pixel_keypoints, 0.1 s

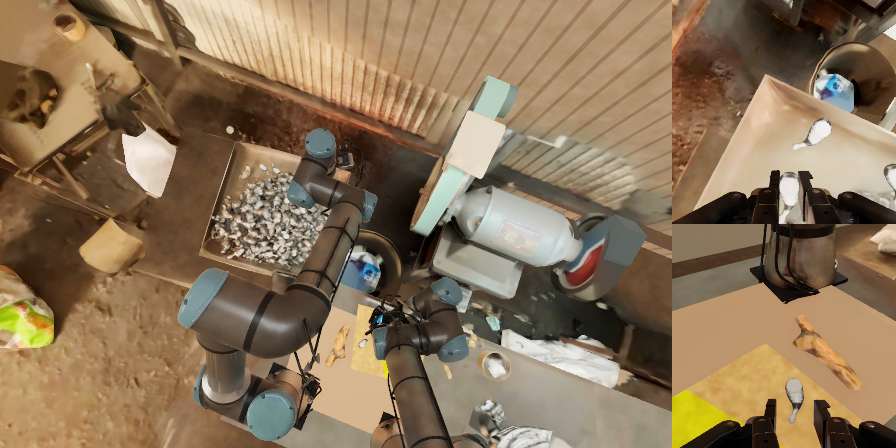R 112 340 1150, -56 56 61, -60 -78 17, 35. L -38 -135 1251, 0 22 98, 16 96 -21, 18. Camera 1234, 1 -21 -98

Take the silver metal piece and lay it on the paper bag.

R568646464546675474537654475 L484431457487454463486445460
